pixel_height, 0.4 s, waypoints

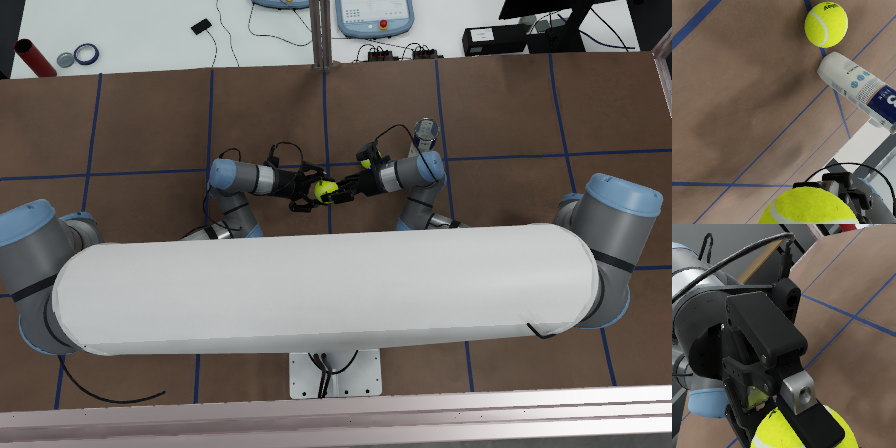R -45 1351 572, -88 47 -4, 30 63 72, 67. L -42 1349 576, 88 47 3, 31 -62 72, 68. Camera 1587, -1 94 33, 100 2 0

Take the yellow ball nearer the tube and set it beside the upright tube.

R328193236500500500461 L328192241500500500520
